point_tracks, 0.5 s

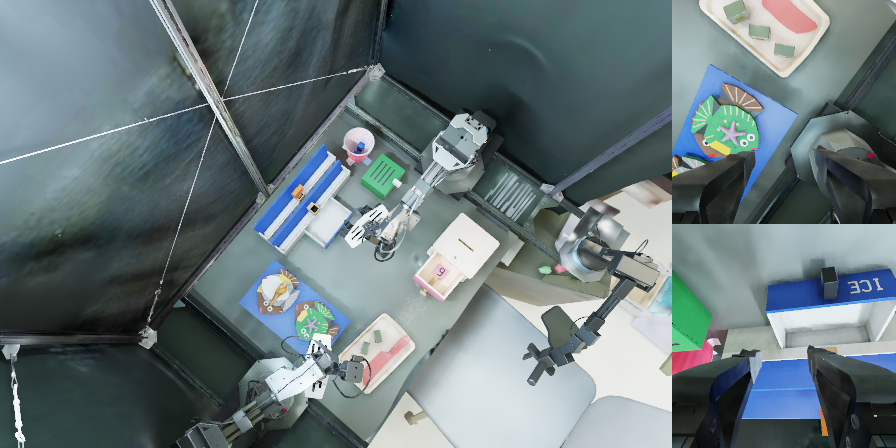R 51 -22 1438, -34 -22 91, -75 65 -13, 36. L -51 365 1229, 1 23 97, -13 97 -22, 52. Camera 1511, -1 -22 -97
0: (368.2, 225.3, 1.328)
1: (359.2, 210.9, 1.442)
2: (345.7, 222.7, 1.434)
10: (314.4, 364.6, 1.112)
11: (315.0, 375.5, 1.221)
12: (318.9, 347.6, 1.237)

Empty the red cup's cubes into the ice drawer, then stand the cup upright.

0: (371.5, 206.8, 1.323)
1: (366.0, 190.1, 1.432)
2: (351.3, 197.8, 1.428)
10: (314.3, 364.6, 1.112)
11: (315.0, 375.5, 1.221)
12: (318.9, 347.4, 1.237)
